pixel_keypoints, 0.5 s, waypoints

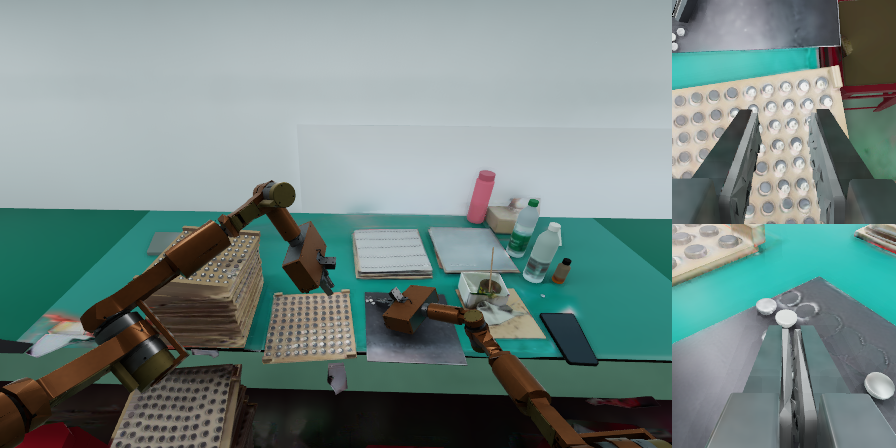R 136 238 972, -69 4 72, 65 -41 64, 0. L -18 156 789, 46 77 44, -9 53 -84, 16. Base. Camera 742, 0 -84 -54

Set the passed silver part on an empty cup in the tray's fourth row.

R566584365521601327521593334 L468541500492600504494588496 B500500500
